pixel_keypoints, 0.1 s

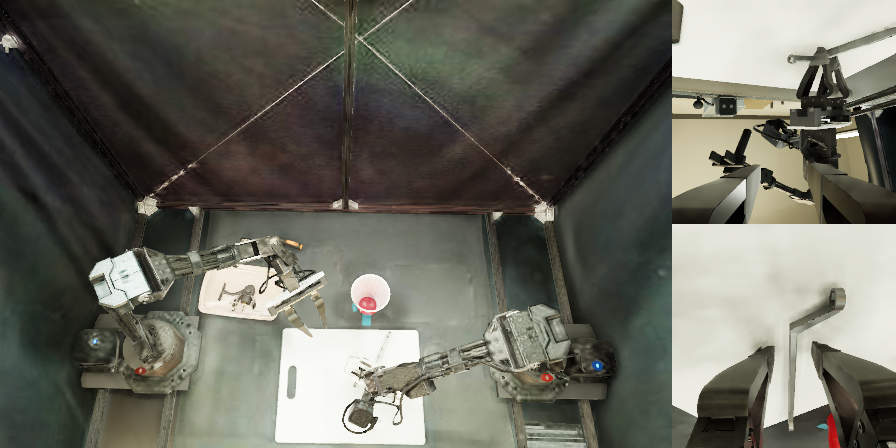R 92 375 1168, -4 24 97, -90 -42 7, 30. L -44 242 1074, 48 87 13, 86 -49 13, 32. Camera 1239, 0 -44 -90

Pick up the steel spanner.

R543727502544727502529715501 L456590500490648500472664501
